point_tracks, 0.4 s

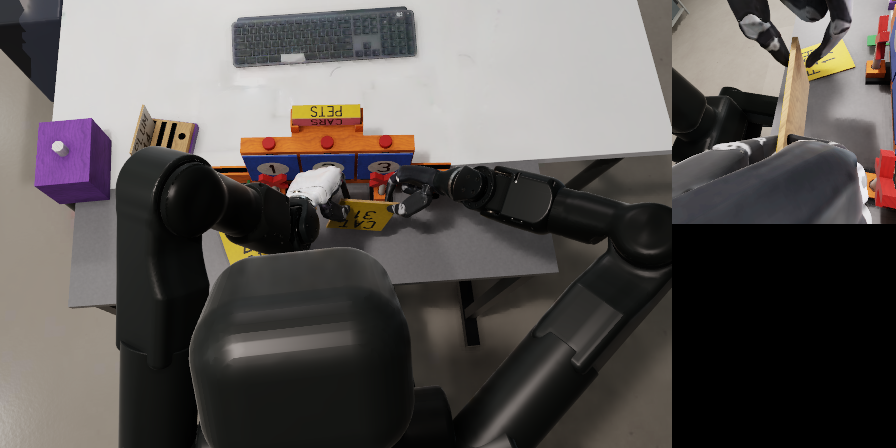R 90 -30 1022, -68 55 49, -23 -79 57, 5, tips -21 99 164, -22 129 171, -27 102 120, -46 104 116, -64 103 111. L 22 -37 1009, 51 33 80, -5 -91 41, 12, tips -5 96 163, -4 132 173, 7 100 122, 26 105 118, 44 108 116. Camera 1146, -2 -31 -95
0: (438.7, 166.5, 0.964)
1: (388.8, 212.7, 1.015)
2: (384.9, 202.0, 1.029)
3: (-0.021, 0.099, 0.164)
4: (-0.022, 0.129, 0.171)
5: (-0.027, 0.102, 0.120)
6: (-0.046, 0.104, 0.116)
7: (-0.064, 0.103, 0.111)
10: (311.1, 175.5, 0.914)
11: (347.8, 194.4, 1.016)
12: (348.9, 211.0, 1.003)
13: (-0.005, 0.096, 0.163)
14: (-0.004, 0.132, 0.173)
15: (0.007, 0.100, 0.122)
16: (0.026, 0.105, 0.118)
17: (0.044, 0.108, 0.116)

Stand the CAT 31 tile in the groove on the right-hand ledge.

0: (437.9, 166.7, 0.964)
1: (387.9, 212.1, 1.016)
2: (384.7, 203.4, 1.028)
3: (-0.021, 0.098, 0.164)
4: (-0.022, 0.130, 0.172)
10: (312.9, 176.2, 0.914)
11: (349.2, 198.8, 1.014)
12: (349.9, 209.0, 1.006)
13: (-0.005, 0.098, 0.162)
14: (-0.004, 0.129, 0.171)
